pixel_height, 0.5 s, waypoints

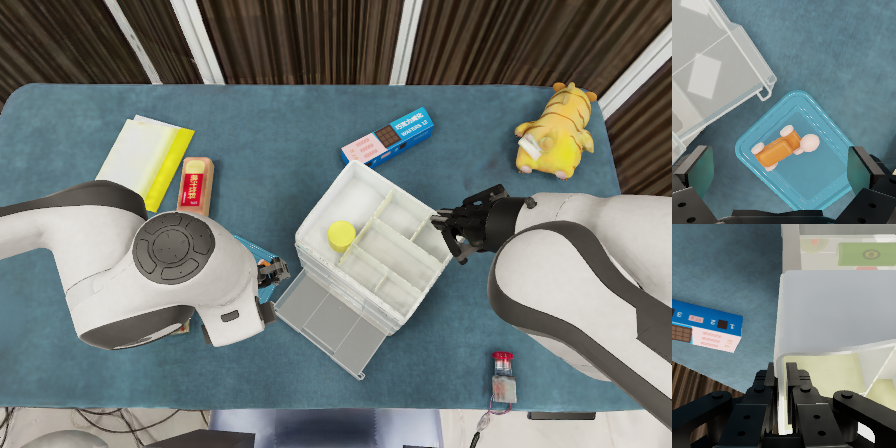R 156 603 232, -50 78 38, -60 0 -80, 5. L -147 703 152, 1 99 10, -94 5 -33, 80. Camera 845, -1 94 35, 100 1 0

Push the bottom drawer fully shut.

R445219242500500500495 L271328153497553502501
